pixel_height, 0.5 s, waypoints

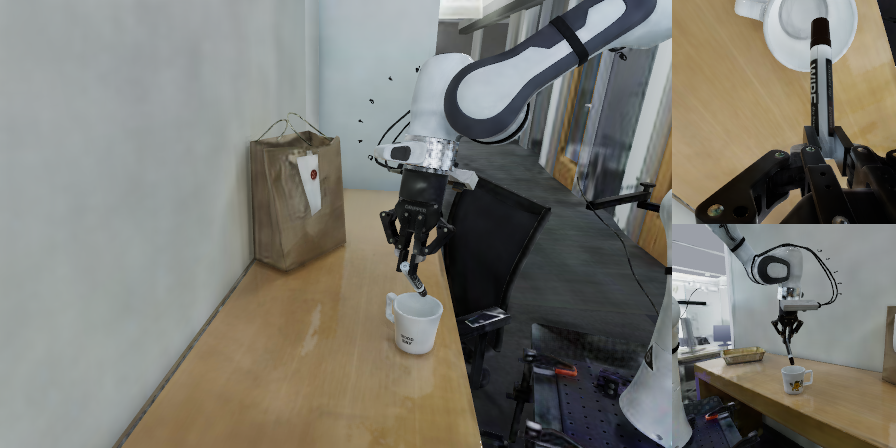R 129 331 656, -14 97 -19, 79 -1 -61, 18. Camera 529, 1 36 93, 100 -2 0

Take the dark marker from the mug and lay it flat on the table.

R408263202504502498482
